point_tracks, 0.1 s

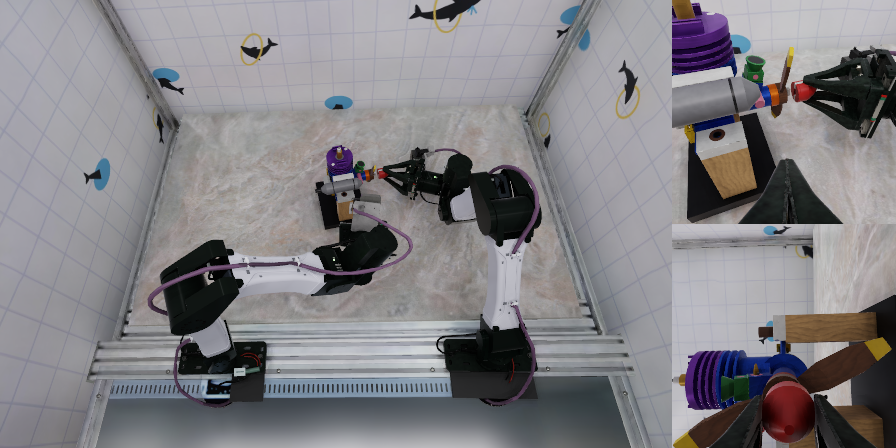R 133 -134 1026, -95 -25 19, 4 51 86, 27. L 71 -29 893, 15 -68 71, 99 10 -12, 0. Camera 945, -4 -49 -87
0: (432.3, 183.3, 1.004)
1: (387.5, 167.2, 1.006)
2: (386.1, 178.4, 1.046)
10: (361.3, 249.4, 0.808)
11: (371.3, 211.5, 0.892)
12: (362.6, 210.7, 0.894)

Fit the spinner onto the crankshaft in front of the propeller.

0: (431.5, 182.9, 1.003)
1: (386.5, 167.7, 1.008)
2: (385.4, 177.0, 1.042)
10: (361.2, 249.4, 0.808)
11: (371.2, 211.5, 0.892)
12: (362.5, 210.6, 0.894)
